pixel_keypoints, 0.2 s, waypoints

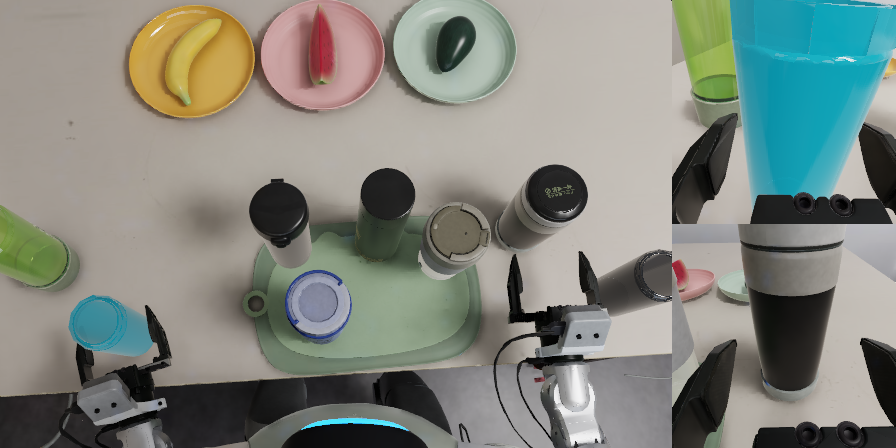R 279 49 850, -5 -96 27, 100 -5 1, 82. L -289 130 850, -31 -92 25, 95 -29 8, 82. Camera 939, 0 -27 -96

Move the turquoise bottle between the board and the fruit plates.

R724694500670558500751552500 L301774502315623501244658501
